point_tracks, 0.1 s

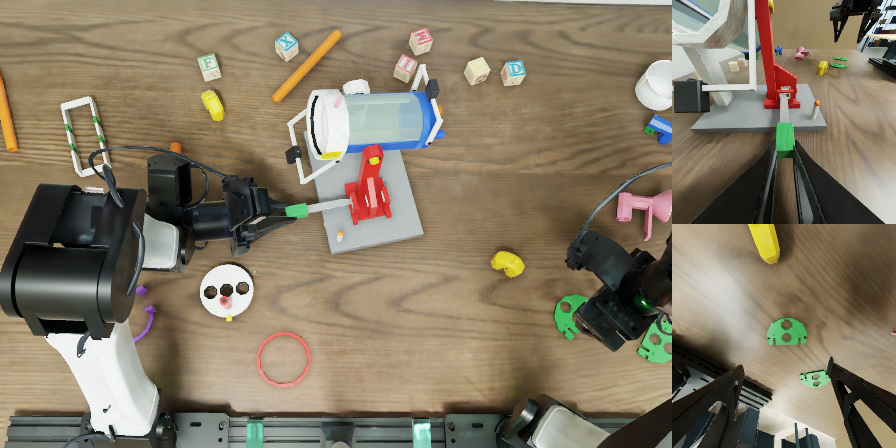R 371 113 777, -4 32 95, 74 -63 24, 85. L -75 -16 860, 93 -11 35, 21 94 -27, 17. Camera 856, 4 -31 -95
0: (653.1, 287.8, 0.663)
1: (579.2, 331.3, 0.764)
2: (626.7, 281.1, 0.789)
10: (208.4, 221.9, 0.818)
11: (289.6, 225.2, 0.855)
12: (285.1, 202.5, 0.865)

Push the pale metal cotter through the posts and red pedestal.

0: (653.0, 287.8, 0.663)
1: (578.8, 331.6, 0.764)
2: (627.0, 281.0, 0.789)
10: (214.2, 225.3, 0.828)
11: (293.2, 224.1, 0.867)
12: (290.8, 212.2, 0.874)
